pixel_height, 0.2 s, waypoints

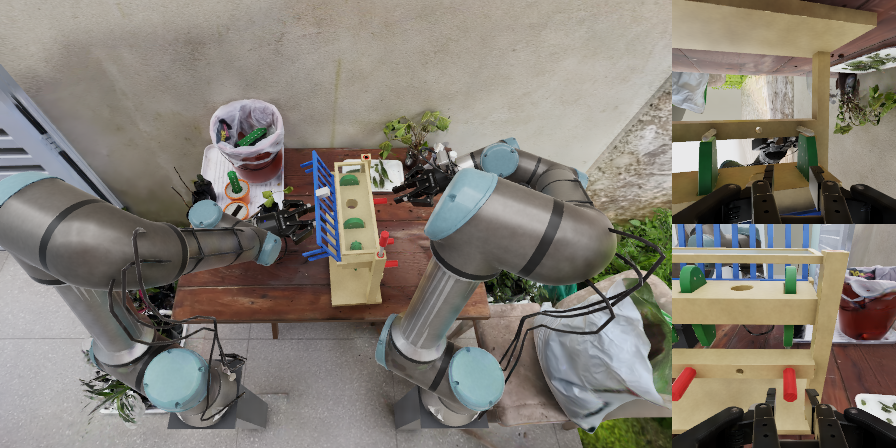R 175 865 624, -86 50 -7, -7 1 100, 30. L -44 865 562, 95 -4 30, -30 -1 95, 36. Camera 1036, 0 85 52, 100 0 0

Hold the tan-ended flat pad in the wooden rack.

R398195171500500500499 L333204165501495495499
